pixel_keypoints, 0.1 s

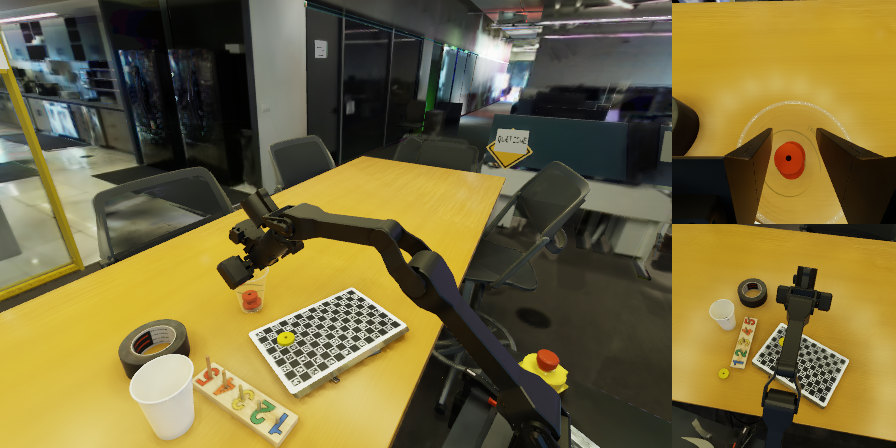R -217 111 781, -60 48 64, 54 -35 77, 40. Camera 542, 3 -91 -42

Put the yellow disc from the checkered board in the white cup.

R433537500399579496420560503
